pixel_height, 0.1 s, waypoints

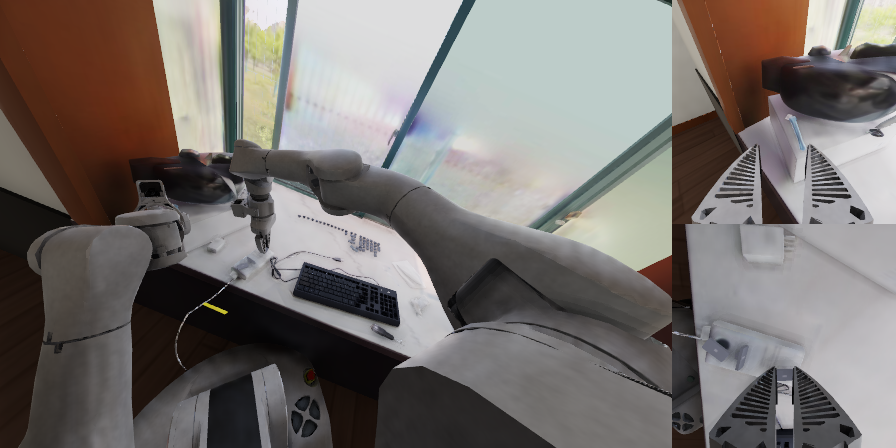R -101 598 524, 14 99 2, 14 -4 99, 23. L -369 462 436, -49 57 66, 80 0 60, 69. Base. Head -29 44. Camera 653, 19 59 78, 95 -31 0

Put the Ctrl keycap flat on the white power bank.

R265248054500500500514 L165218191500500500501 B500500500 E500499
